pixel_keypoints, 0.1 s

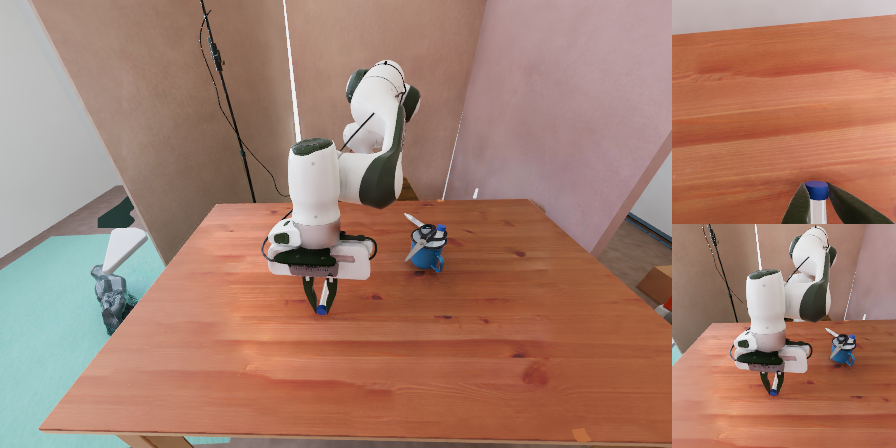R -31 184 563, 2 91 42, -99 -4 12, 21. Camera 490, -4 -83 -55

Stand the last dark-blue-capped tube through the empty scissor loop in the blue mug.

R487533506496607494487607489
